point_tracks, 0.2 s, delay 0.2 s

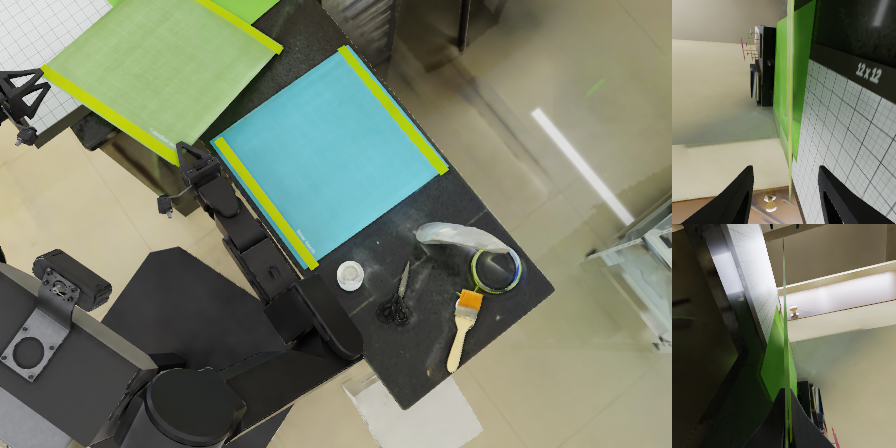R -302 -150 1255, -59 -77 24, 12 -38 -92, 1. L -586 -284 1269, 72 -60 33, -11 37 92, 44. Camera 1288, 0 -18 -98
0: (215.1, 194.2, 1.227)
1: (182.5, 150.2, 1.265)
2: (181.4, 145.0, 1.246)
10: (-14.2, 113.9, 1.230)
11: (45.5, 89.8, 1.299)
12: (35.4, 71.2, 1.240)

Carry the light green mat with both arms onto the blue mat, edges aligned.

0: (226.7, 189.6, 1.225)
1: (191.9, 146.6, 1.262)
2: (190.9, 141.7, 1.244)
10: (-14.2, 113.9, 1.230)
11: (45.5, 89.7, 1.299)
12: (35.4, 71.3, 1.240)
